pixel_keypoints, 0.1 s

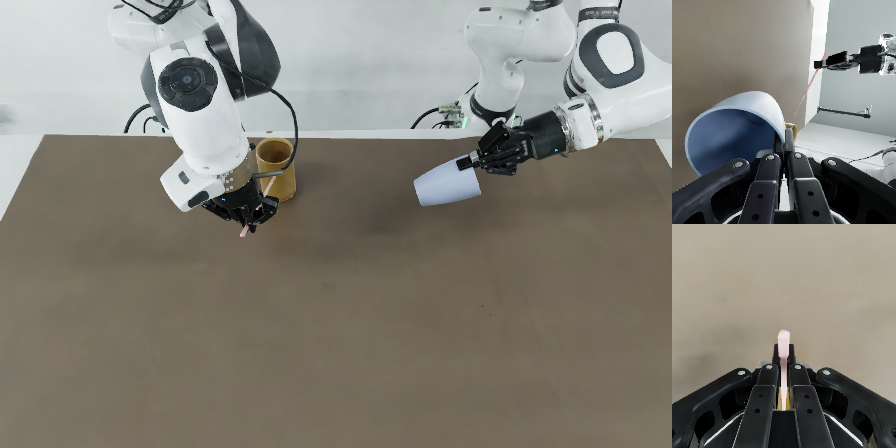R -153 1 851, 5 48 88, -99 -10 11, 8. L 230 -106 859, -91 32 26, -40 -50 -77, 4. Camera 876, 2 -59 -81

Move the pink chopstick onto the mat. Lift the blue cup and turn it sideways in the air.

R397542531419567539409564537 L678393493610408461610419458
